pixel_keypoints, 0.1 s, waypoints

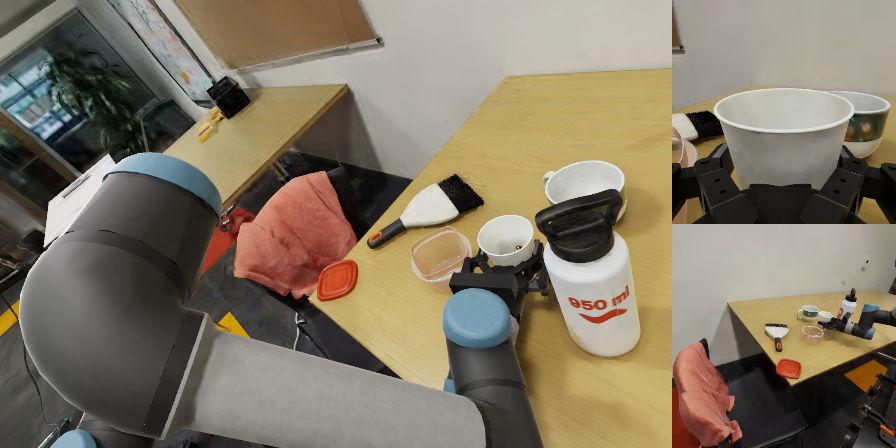R 309 40 691, 45 -68 58, 77 -4 -64, 76. Camera 655, -51 -65 -56

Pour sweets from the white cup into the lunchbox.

R655602476644521478698520481
